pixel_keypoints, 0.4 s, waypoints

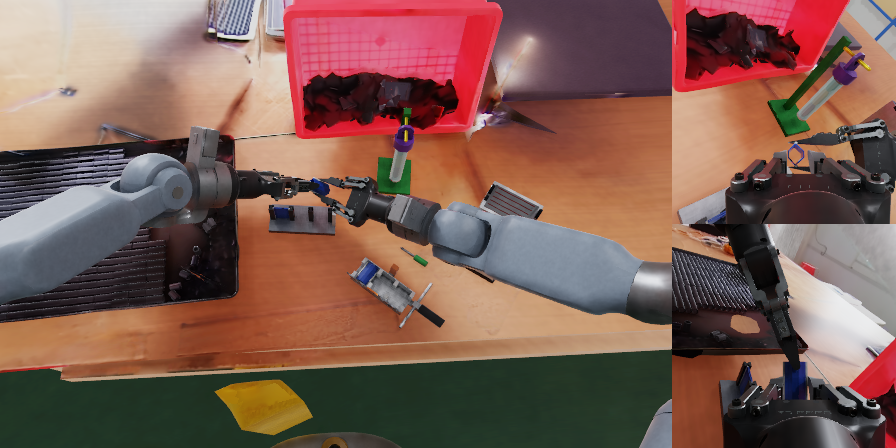R -31 -70 891, -77 -30 56, 37 -93 2, 26. L -49 -76 874, 73 -6 68, 67 26 -70, 24. Camera 901, 1 -43 -90

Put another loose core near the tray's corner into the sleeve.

R534471500482453500486439499 L398458478459459489442452490
